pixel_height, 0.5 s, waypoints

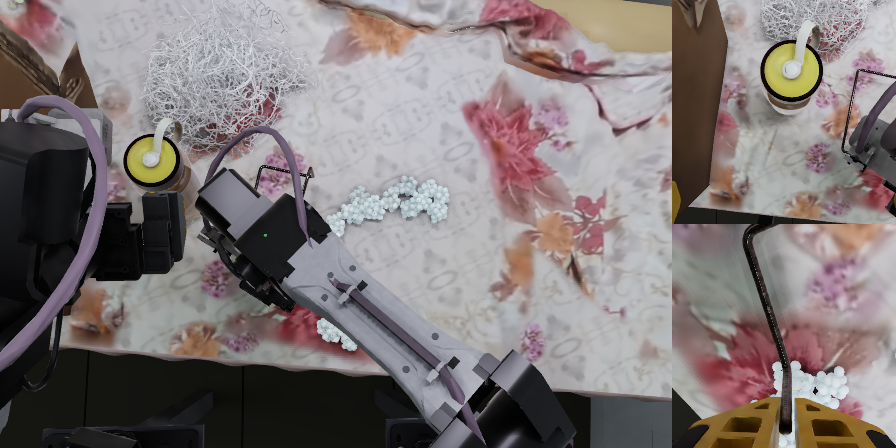R -8 760 82, 2 100 -1, 52 0 85, 5. L -172 530 112, 0 88 48, 100 -2 2, 94. Camera 851, 7 98 19, 100 -7 0

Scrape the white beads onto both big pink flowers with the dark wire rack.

R294270092501498501495 L105210321
